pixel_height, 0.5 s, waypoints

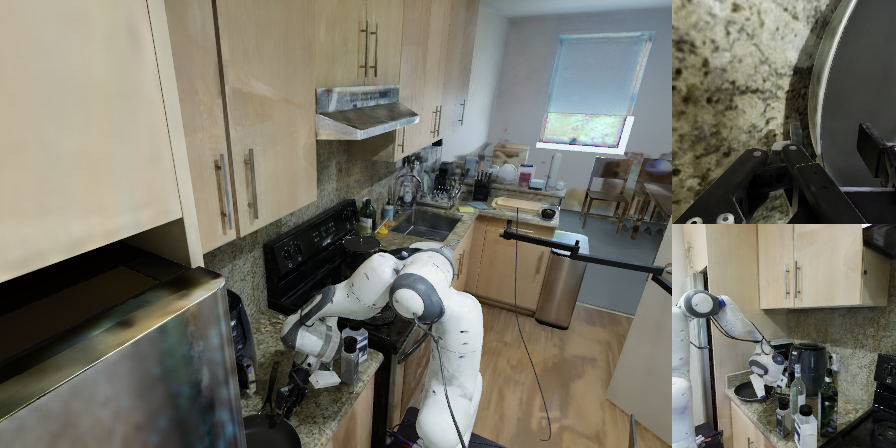R -162 967 819, -38 81 -45, -47 -59 -66, 44. Camera 1021, 0 37 93, 100 0 0

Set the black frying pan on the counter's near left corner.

R288393142497500497543
